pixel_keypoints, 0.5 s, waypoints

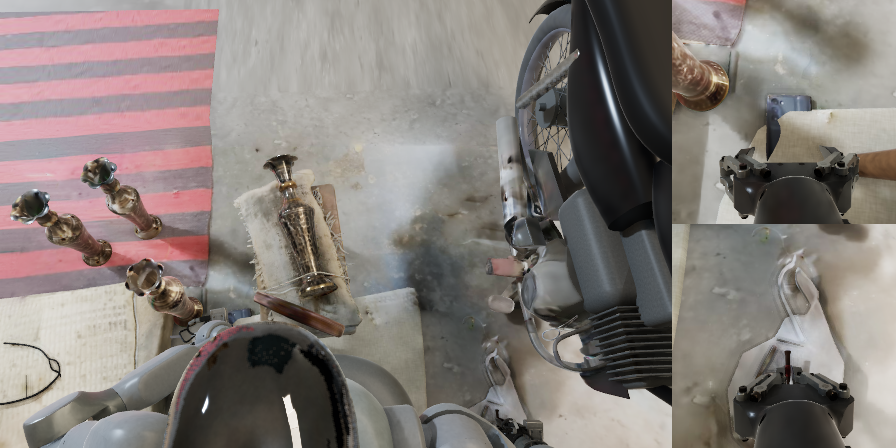R 469 565 1326, -1 5 100, 100 2 1, 8. L -303 341 1398, -5 20 98, 98 -16 8, 96. Camera 1472, 1 -40 -92

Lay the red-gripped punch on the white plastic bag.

R676815510656790509663790509 L394669500422662500381672500
